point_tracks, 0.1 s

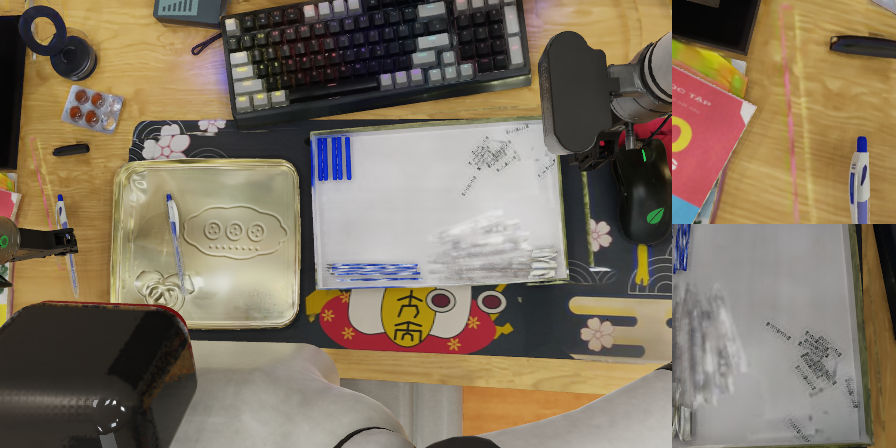R 271 -106 743, -2 9 100, -5 -99 9, 60. L -356 31 876, 15 9 99, 97 -22 -12, 8. Camera 854, -16 -8 -98
0: (628.1, 99.6, 0.623)
1: (581.6, 164.4, 0.739)
2: (575.8, 94.1, 0.746)
10: (7.9, 242.1, 0.757)
11: (75.3, 245.3, 0.874)
12: (55.8, 250.0, 0.877)

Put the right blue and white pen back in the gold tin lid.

0: (628.1, 99.7, 0.624)
1: (581.7, 164.8, 0.739)
2: (575.9, 93.9, 0.747)
10: (38.3, 241.1, 0.752)
11: (99.6, 245.1, 0.869)
12: (85.5, 248.3, 0.871)
